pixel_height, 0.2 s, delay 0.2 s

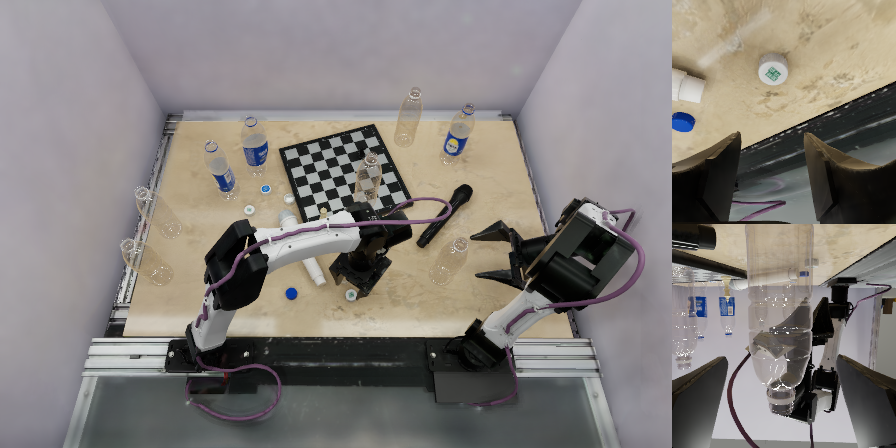R 326 830 359, -76 64 5, -5 2 -100, 88. L 27 876 305, -1 100 -1, 80 1 -60, 53. Camera 968, -1 88 47, 100 1 0

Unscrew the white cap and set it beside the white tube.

R480257141497500504501 L351286093500500500499
